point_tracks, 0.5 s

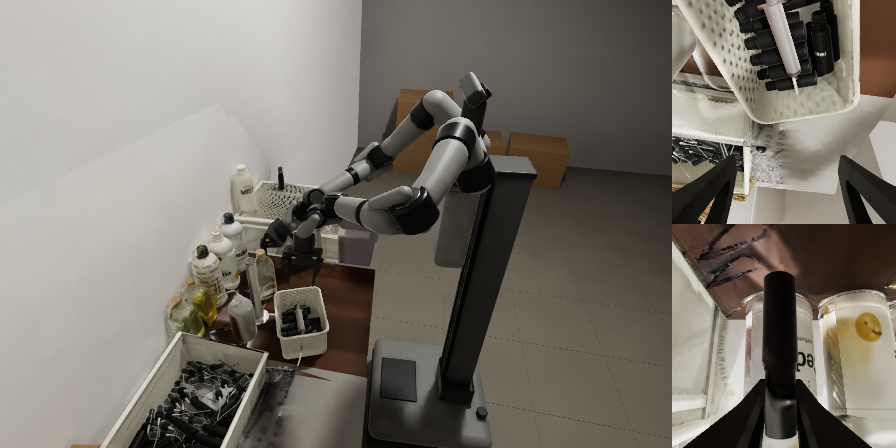R -253 71 1428, -70 52 50, -17 55 -82, 19. L -96 157 1118, -9 97 25, 99 10 -5, 64. Camera 982, 0 -83 -56
0: (285.9, 226.5, 1.368)
1: (266.0, 240.8, 1.443)
2: (262.5, 247.3, 1.412)
10: (304.1, 239.2, 1.089)
11: (316.2, 282.5, 1.116)
12: (286.0, 279.1, 1.121)

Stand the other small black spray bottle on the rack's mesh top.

0: (294.4, 198.2, 1.324)
1: (274.1, 214.3, 1.401)
2: (271.6, 217.3, 1.385)
10: (304.1, 239.2, 1.089)
11: (316.4, 282.5, 1.116)
12: (285.8, 279.1, 1.120)
